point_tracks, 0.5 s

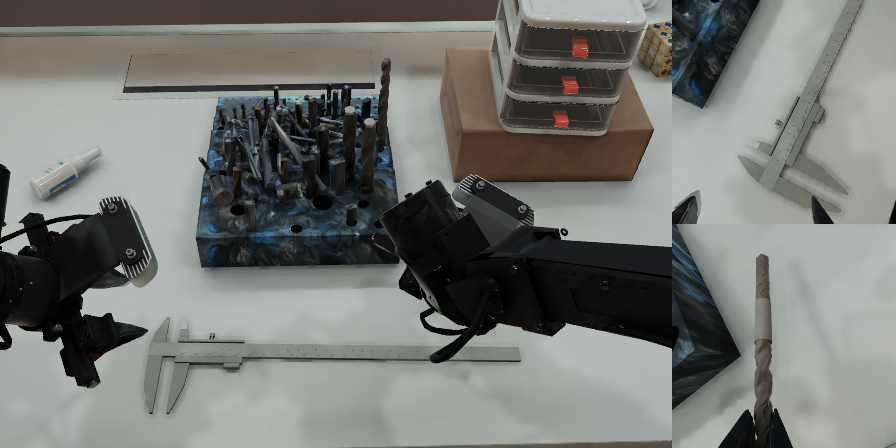R 109 52 806, 1 -1 100, 85 52 -1, 9. L -196 77 715, 50 18 85, 43 80 -43, 55. Camera 718, 1 -66 -75
0: (456.7, 283.1, 0.686)
1: (428.3, 266.1, 0.806)
2: (452.3, 280.9, 0.805)
10: (13.9, 292.7, 0.613)
11: (137.5, 341.0, 0.699)
12: (112.3, 273.3, 0.731)

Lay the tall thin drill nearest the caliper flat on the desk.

0: (476.7, 329.4, 0.707)
1: (451.3, 292.3, 0.824)
2: (469.6, 295.9, 0.824)
10: (73.9, 252.6, 0.652)
11: (155.4, 344.1, 0.724)
12: (154.7, 278.0, 0.767)
